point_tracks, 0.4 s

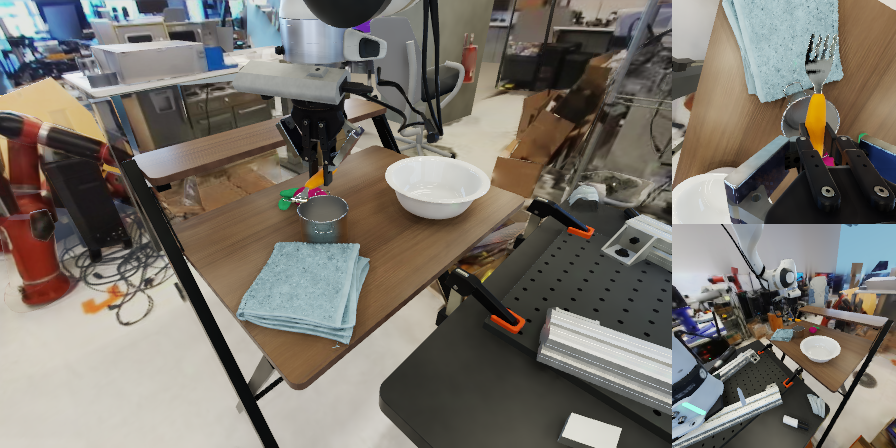R -24 -77 529, 1 81 58, -91 -23 34, 21. Camera 383, -3 -82 -57
0: (318.0, 98.4, 0.459)
1: (332.7, 178.3, 0.522)
2: (309.5, 173.6, 0.536)

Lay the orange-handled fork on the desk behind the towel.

0: (274.5, 98.4, 0.475)
1: (290.2, 175.0, 0.540)
2: (279.7, 173.0, 0.547)
